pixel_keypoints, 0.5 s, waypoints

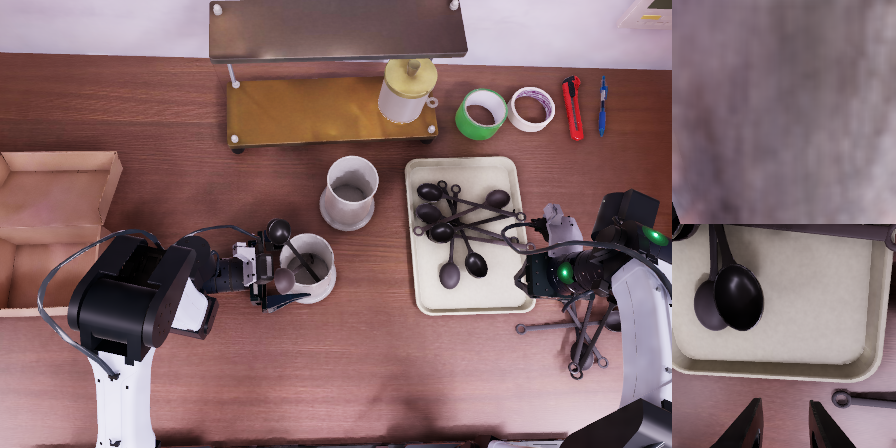R 307 92 771, -23 20 95, 97 11 22, 25. L -58 79 824, 99 -6 12, 9 95 -28, 84. Camera 864, 5 -29 -96

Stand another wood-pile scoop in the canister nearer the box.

R830550568766594547788609531 L396576500468607502464531498
